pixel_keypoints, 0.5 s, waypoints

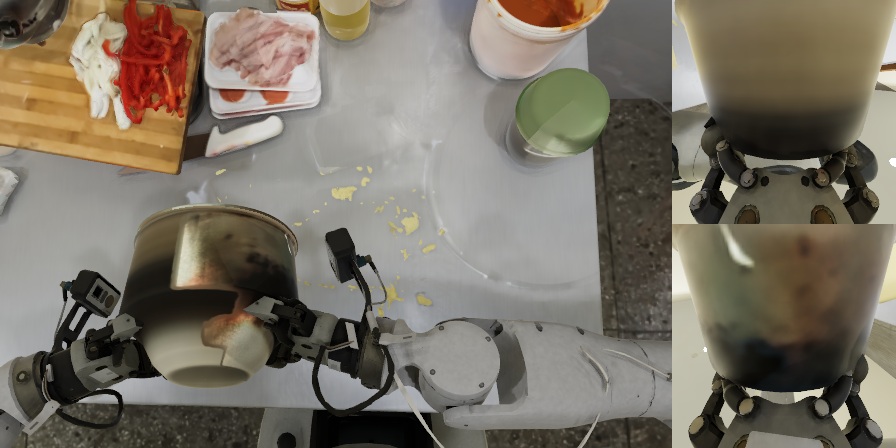R -107 111 597, -95 -19 25, 11 53 84, 116. L -183 120 603, 91 -38 14, -9 -53 -84, 114. Camera 855, -7 -13 -99

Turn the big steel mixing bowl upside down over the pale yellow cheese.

R490738502377665532409750490 L235788496317680525355761487
